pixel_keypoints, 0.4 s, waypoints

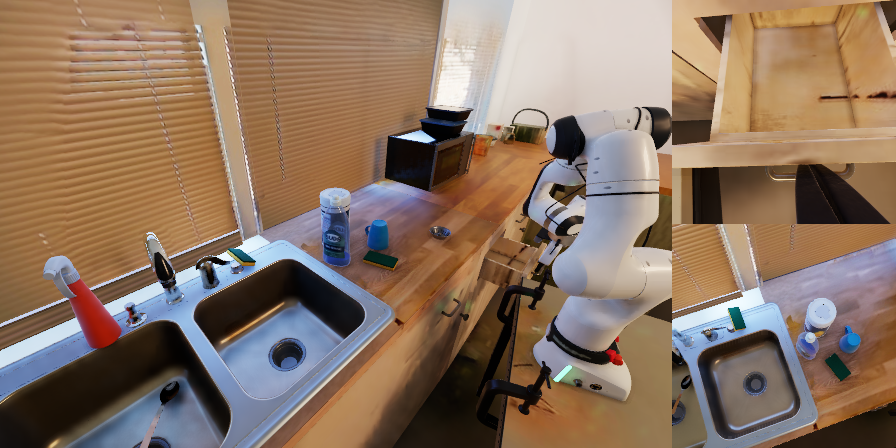R 831 189 1174, -12 80 59, 71 -35 61, 0. Camera 855, -1 -87 -49

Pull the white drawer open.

R719523484702558485703554485
